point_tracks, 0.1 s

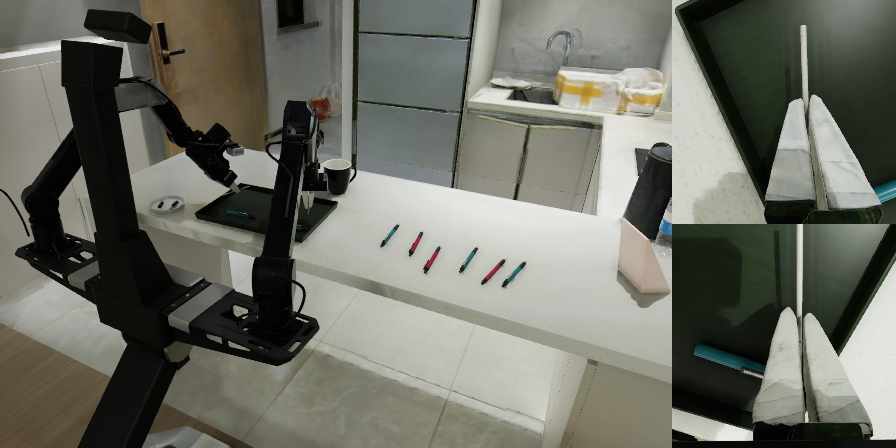R -78 -55 1379, 1 72 70, 100 0 -2, 3. L -313 -111 1477, 42 52 75, 70 33 -63, 3. Camera 662, 0 -88 -48
0: (306.6, 171.7, 1.295)
1: (304.9, 204.8, 1.379)
2: (312.8, 204.9, 1.378)
10: (210.0, 164.2, 1.388)
11: (236.3, 189.1, 1.470)
12: (232.0, 186.9, 1.484)

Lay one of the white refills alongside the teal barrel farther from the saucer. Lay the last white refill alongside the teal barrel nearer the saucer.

0: (305.9, 171.8, 1.294)
1: (305.0, 204.8, 1.379)
2: (312.0, 205.1, 1.377)
10: (209.8, 164.0, 1.388)
11: (236.3, 189.0, 1.469)
12: (232.4, 186.9, 1.483)
